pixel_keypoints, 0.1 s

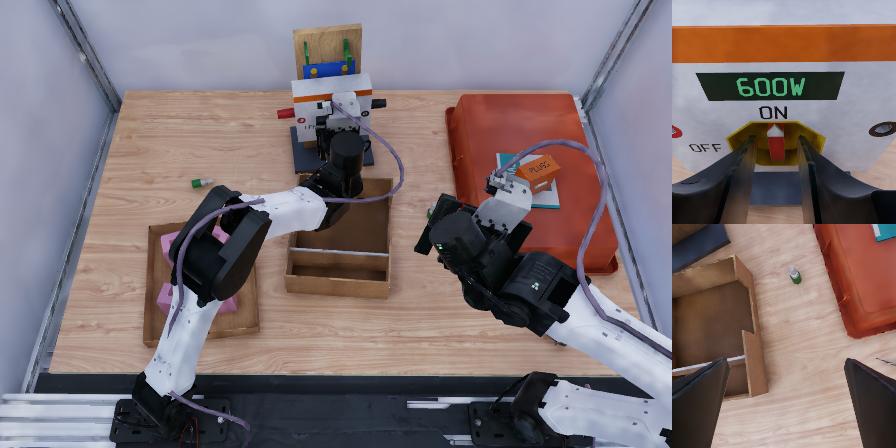R 193 20 824, 9 -49 87, 95 32 8, 87. L -4 -200 1048, -13 -83 55, 99 -11 6, 30. Camera 947, -1 -51 -86

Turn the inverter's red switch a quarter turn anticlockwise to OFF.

R630584500 L506421500509351500487354500
